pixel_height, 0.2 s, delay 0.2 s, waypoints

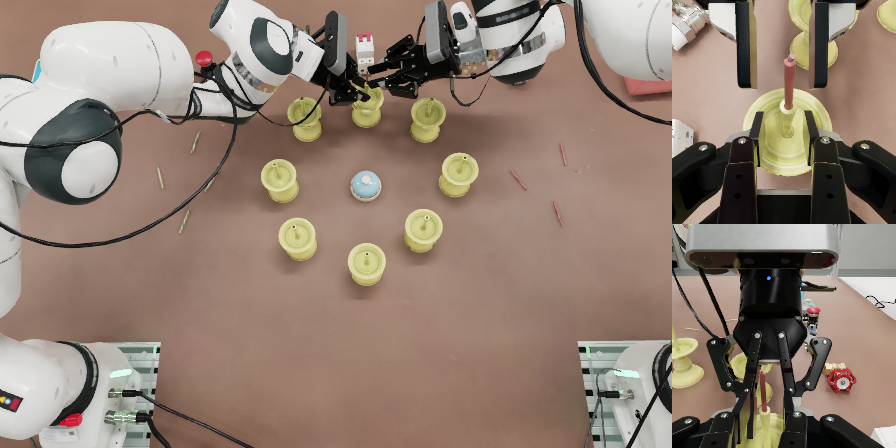R 42 908 627, -91 41 1, 2 0 100, 31. L 21 957 627, 71 70 -1, -2 0 -100, 31. Camera 1051, -4 95 32, 100 4 0

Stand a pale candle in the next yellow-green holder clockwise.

R384074154501499500501 L354080135499498501501
